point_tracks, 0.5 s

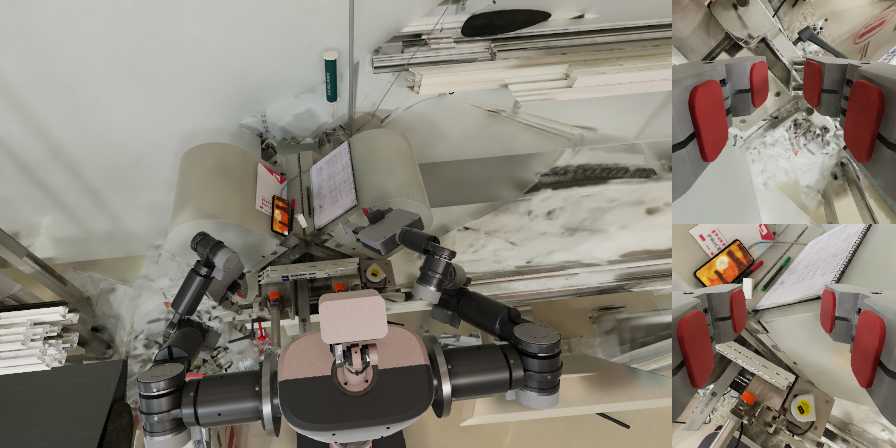R 57 -22 1263, -42 -19 89, 83 -48 29, 71. L -352 274 1465, 4 54 84, -57 70 -42, 36. Camera 1428, -3 -56 -83
0: (374.2, 224.6, 1.157)
1: (342.4, 224.1, 1.250)
2: (366.5, 210.0, 1.276)
10: (228.8, 286.9, 1.364)
11: (232.4, 306.8, 1.453)
12: (242.9, 294.6, 1.477)

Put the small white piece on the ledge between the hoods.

0: (374.2, 224.6, 1.156)
1: (342.5, 224.0, 1.250)
2: (366.4, 210.1, 1.276)
10: (228.0, 290.5, 1.379)
11: (230.7, 310.3, 1.467)
12: (241.7, 298.0, 1.492)
